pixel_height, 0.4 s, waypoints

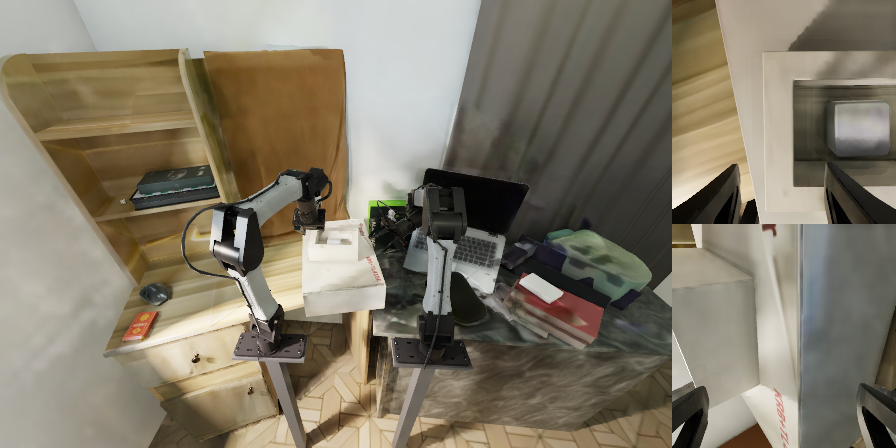R 138 602 733, -82 56 -11, 56 83 3, 91. L -97 527 713, 1 94 34, 100 1 -5, 51. Camera 742, -2 57 82, 100 3 0

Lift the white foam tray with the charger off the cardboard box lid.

R373241154502500504499 L313237188496502499499
